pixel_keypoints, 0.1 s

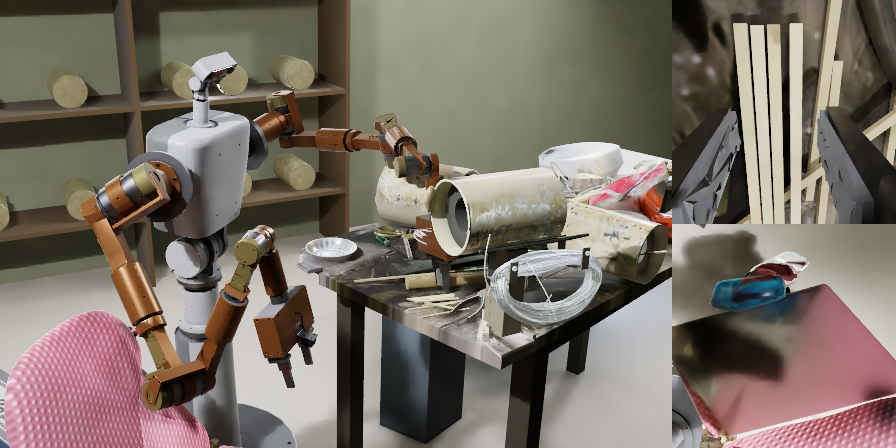R -74 291 1507, 23 94 25, -35 32 -88, 84. L 253 135 1793, 10 98 18, 31 14 -94, 26. Camera 789, 0 -94 -34

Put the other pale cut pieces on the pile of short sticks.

R448635500473699500453736500 L602504497614583487598572508
